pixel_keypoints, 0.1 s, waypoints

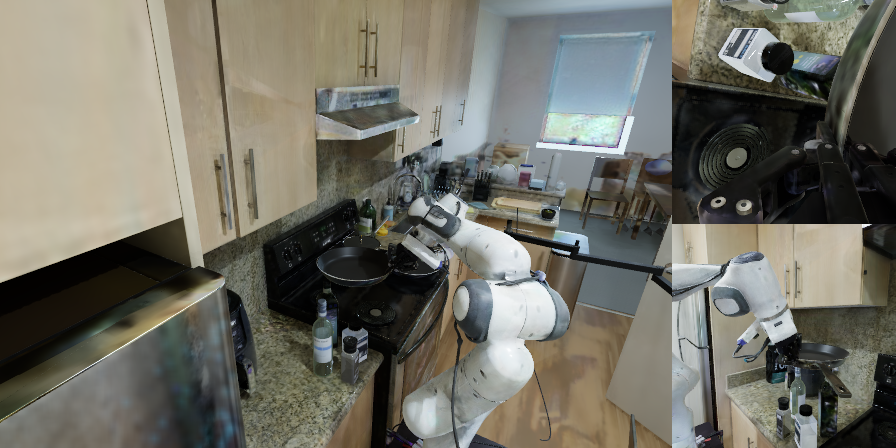R 188 163 1282, -57 70 43, -79 -62 -3, 6. Camera 1021, 0 -93 -37

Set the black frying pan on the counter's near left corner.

R562545463542583457538580455
